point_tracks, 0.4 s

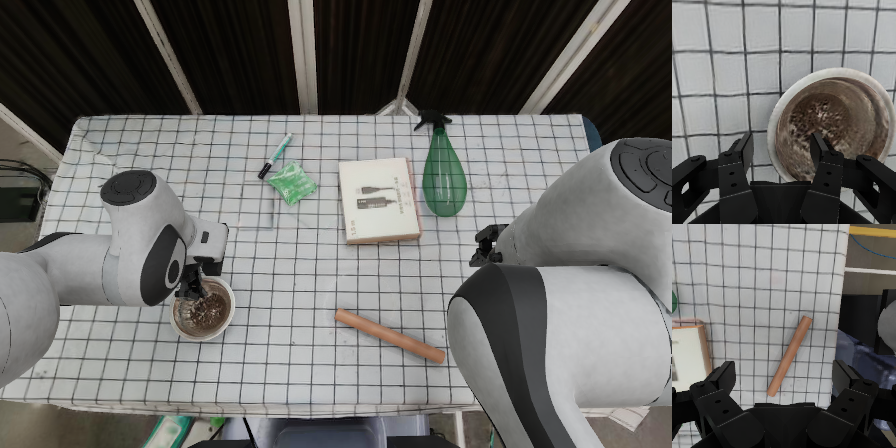R 210 100 540, 0 41 91, 4 91 -41, 85. L -274 112 779, -1 49 87, -2 87 -49, 51. Camera 838, 1 -38 -93
0: (521.3, 269.5, 0.430)
1: (476.1, 259.4, 0.561)
2: (491.0, 332.3, 0.518)
10: (183.1, 253.7, 0.674)
11: (199.5, 294.9, 0.761)
12: (206.3, 262.6, 0.796)

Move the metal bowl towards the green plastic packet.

10: (186.0, 255.0, 0.692)
11: (201.7, 295.0, 0.780)
12: (208.2, 263.3, 0.814)
